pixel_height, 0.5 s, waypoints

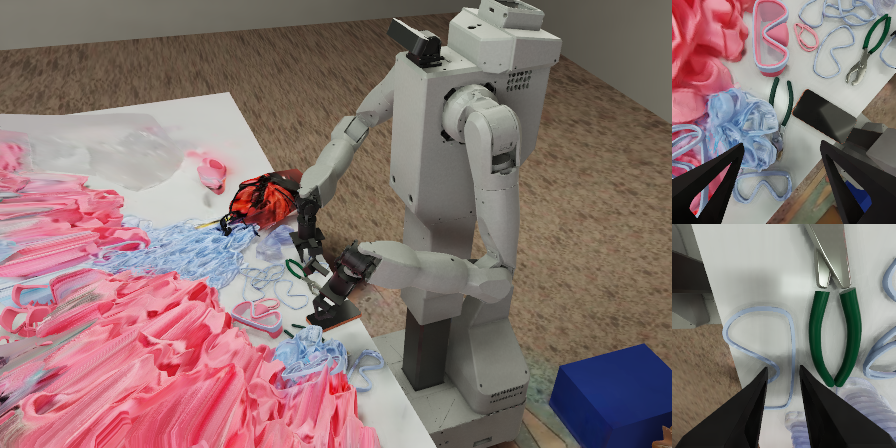R -94 1312 1720, 0 100 -2, -95 -1 -32, 37. L -25 1179 1335, -37 91 21, 47 -1 88, 89. Camera 1325, 0 56 83, 100 0 0

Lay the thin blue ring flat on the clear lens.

R308258012500500501495 L327306146500500500501
